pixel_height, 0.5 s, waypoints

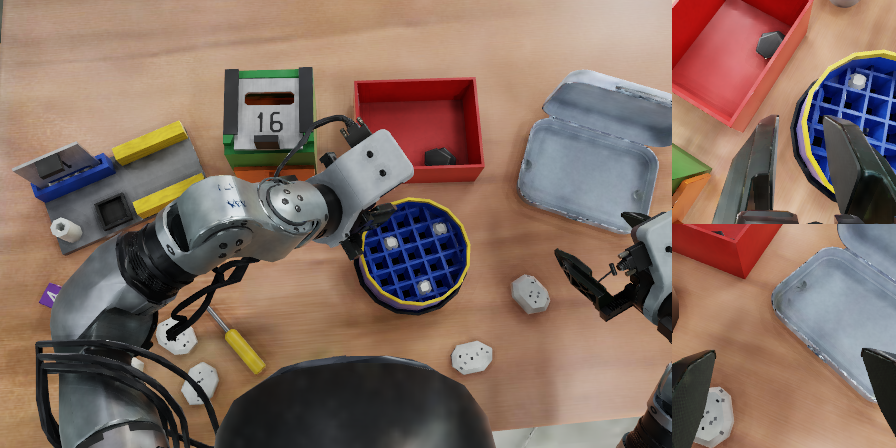R 281 598 139, -38 60 71, 89 2 46, 82. L 48 579 178, 59 73 33, 51 -2 -86, 25. Camera 689, 0 97 25, 100 0 0

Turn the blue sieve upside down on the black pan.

R597238092500500500501 L391198109498505501499
